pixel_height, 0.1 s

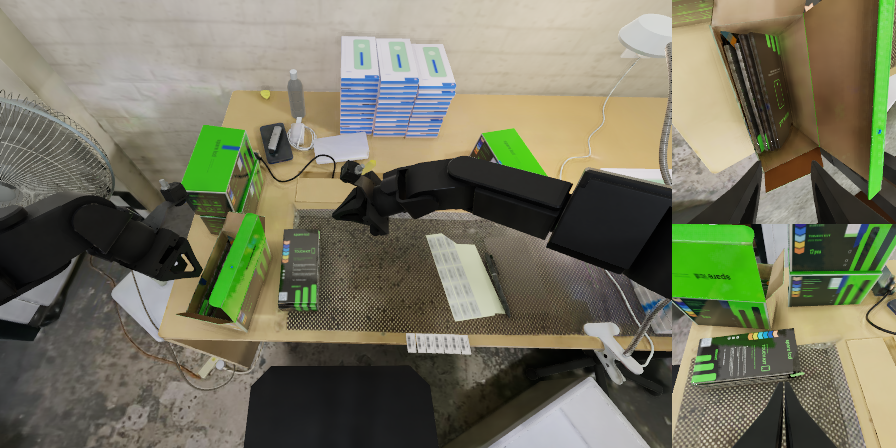R 9 489 298, -80 60 6, 10 3 99, 1. L -244 468 182, 37 93 -2, 86 -35 -37, 38. Base. Camera 647, 1 87 50, 100 -1 0

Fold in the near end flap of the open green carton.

R314213147502491504501 L185277180512518493499 B500500500
